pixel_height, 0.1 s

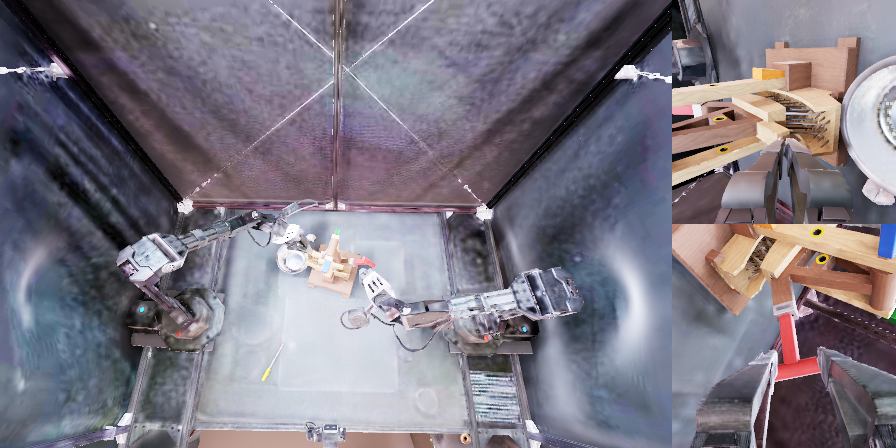R 99 929 268, -39 66 64, -50 -74 46, 27. L -75 1014 375, 75 63 -21, -59 78 20, 0. Camera 1142, 1 91 42, 100 -1 0

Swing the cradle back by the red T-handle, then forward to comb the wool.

R366276229481503513507
